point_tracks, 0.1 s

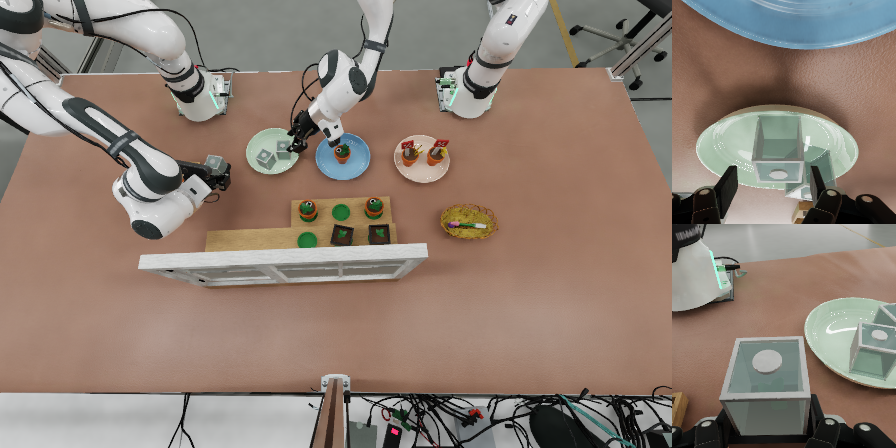R -401 -180 985, 18 -56 81, 98 18 -10, 61. L -163 -289 1014, -63 27 73, 1 94 -34, 64. Camera 935, -2 -33 -94
0: (199.3, 187.7, 0.888)
1: (208.1, 169.7, 0.989)
2: (230.3, 173.6, 0.981)
10: (308.9, 124.5, 0.926)
11: (289.3, 152.3, 1.000)
12: (290.4, 132.2, 1.028)

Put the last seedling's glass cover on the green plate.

0: (200.7, 189.7, 0.871)
1: (219.7, 170.7, 0.968)
2: (235.9, 178.7, 0.957)
10: (309.0, 124.5, 0.927)
11: (289.3, 152.3, 1.000)
12: (290.4, 132.1, 1.028)
